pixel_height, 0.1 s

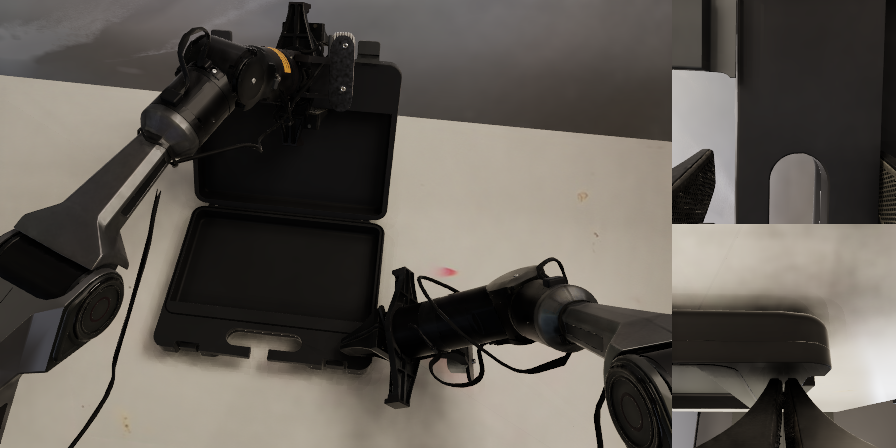R 22 691 296, -75 65 8, -10 0 -99, 0. L -19 548 605, 39 63 67, -7 75 -66, 77. Camera 736, 0 82 57, 100 0 0

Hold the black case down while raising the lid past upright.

R363355026498501494500 L309080180499498505499
